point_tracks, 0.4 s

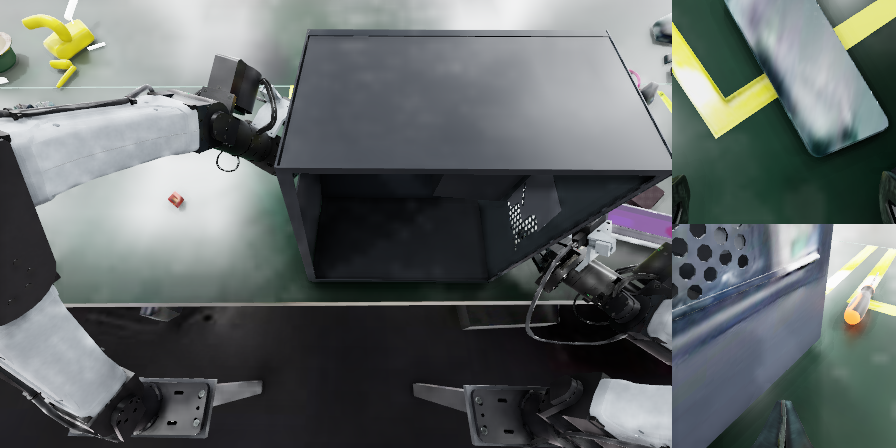R 345 22 537, -55 -59 60, 82 -50 27, 0. L -107 -138 607, 36 0 93, 82 48 -32, 95. Camera 554, 0 -45 -89
0: (595.7, 282.6, 0.466)
1: (521.5, 239.1, 0.535)
2: (528.7, 233.5, 0.540)
10: (246.8, 141.5, 0.495)
11: (306.2, 168.5, 0.589)
12: (263.4, 146.0, 0.625)

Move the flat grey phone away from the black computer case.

0: (595.8, 282.5, 0.466)
1: (521.6, 239.0, 0.535)
2: (528.7, 233.4, 0.540)
10: (273.5, 118.7, 0.519)
11: (322.5, 148.5, 0.621)
12: (276.9, 129.1, 0.648)
